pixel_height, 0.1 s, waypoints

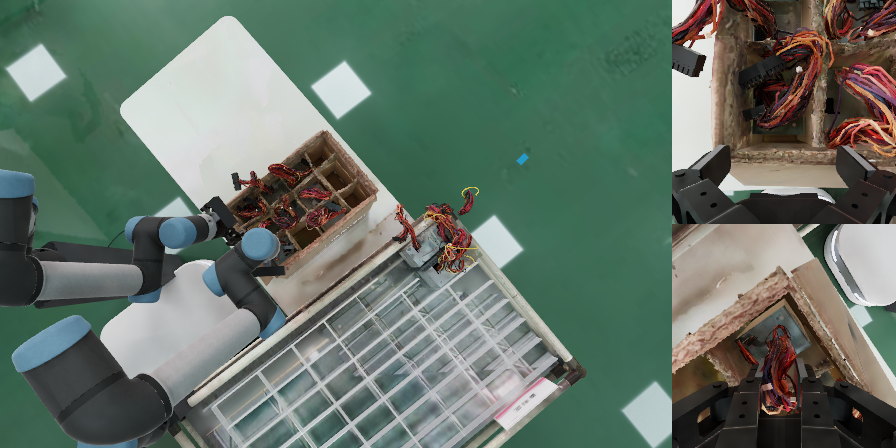R -182 1315 66, -1 100 0, -100 -1 -5, 20. L -312 1343 155, 27 94 22, 62 0 -79, 85. Camera 1469, 0 99 11, 100 0 0

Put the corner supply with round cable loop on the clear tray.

R265247314500501499480 L233221124500500501499
